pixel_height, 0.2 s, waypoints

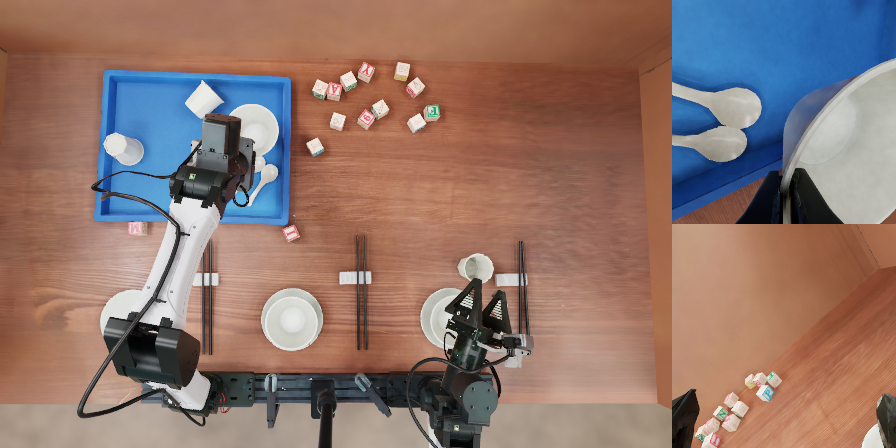R 304 739 -67, 35 -1 94, 73 63 -26, 91. L -166 823 212, 8 89 44, 15 -45 88, 5. Camera 940, 3 100 8, 100 -3 0

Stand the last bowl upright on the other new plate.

R489293202500500500500 L234174115499499501495
